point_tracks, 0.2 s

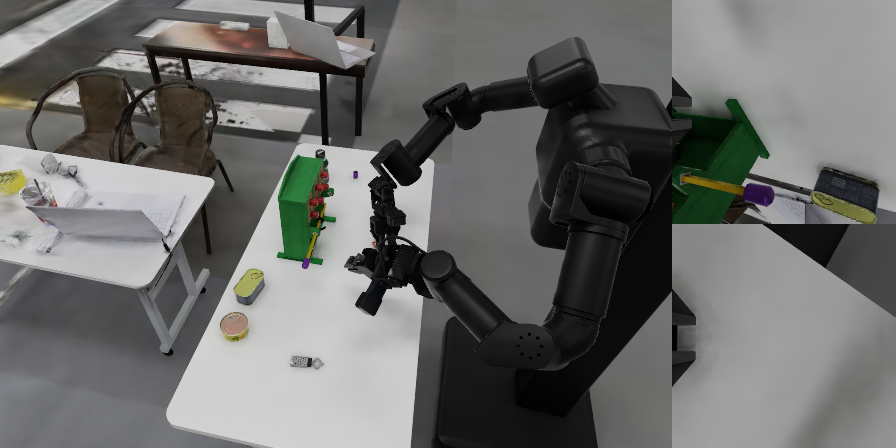R 159 91 1375, 10 94 33, -97 17 -19, 19. L 42 112 1205, -55 7 83, -71 -57 -42, 10. Camera 1042, 0 -73 -69
0: (384.3, 216.7, 1.336)
1: (392.7, 252.0, 1.379)
2: (381.0, 254.3, 1.371)
10: (379.3, 265.3, 1.105)
11: (347.6, 262.2, 1.199)
12: (355.1, 267.9, 1.211)

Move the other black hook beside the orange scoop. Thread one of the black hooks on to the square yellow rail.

0: (384.3, 218.8, 1.341)
1: (389.9, 254.4, 1.382)
2: (383.9, 255.6, 1.378)
10: (379.3, 265.4, 1.105)
11: (347.7, 262.3, 1.199)
12: (355.1, 267.9, 1.211)
